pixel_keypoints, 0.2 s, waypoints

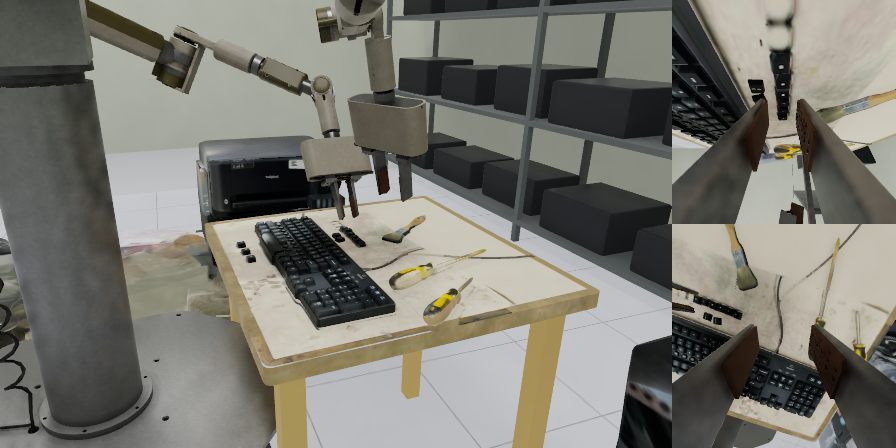R 107 -63 934, 16 86 48, 69 26 -68, 46. L 26 -26 1122, 20 97 -17, 93 -13 34, 25. Camera 421, 0 -94 -35

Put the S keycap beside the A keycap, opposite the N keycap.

R551355500546443498571453502 L502411503520487502504490504
